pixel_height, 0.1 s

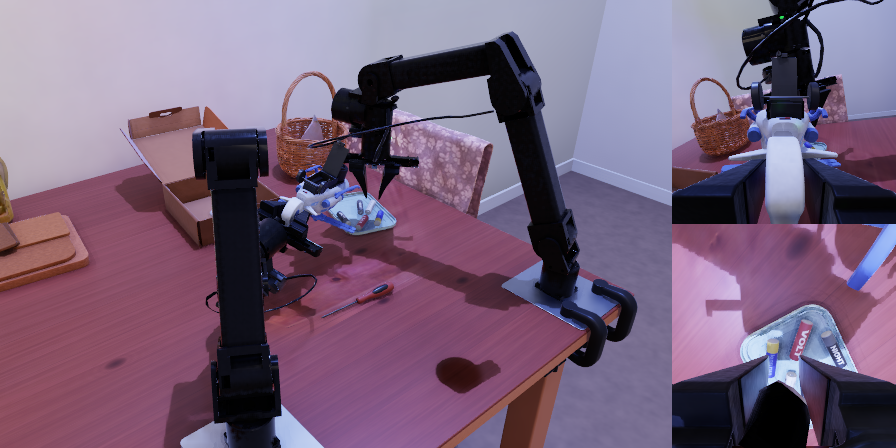R 76 547 1079, -2 100 2, -99 -2 10, 24. L -60 502 932, 52 -6 85, 84 23 -49, 24. Camera 633, 0 50 87, 100 0 0

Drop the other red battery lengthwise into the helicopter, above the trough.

R363201060498531498501 L302209131500500500476
